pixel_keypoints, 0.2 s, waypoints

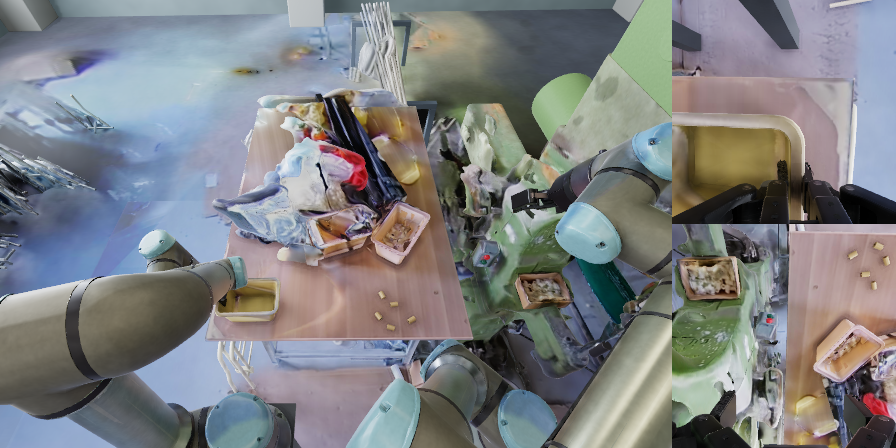R 423 -34 746, 0 19 98, -100 1 0, 87. L -347 232 1057, 24 60 76, -97 17 17, 12. Camera 1039, -1 -62 -78

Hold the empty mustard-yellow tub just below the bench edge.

L361579474380609476386608477
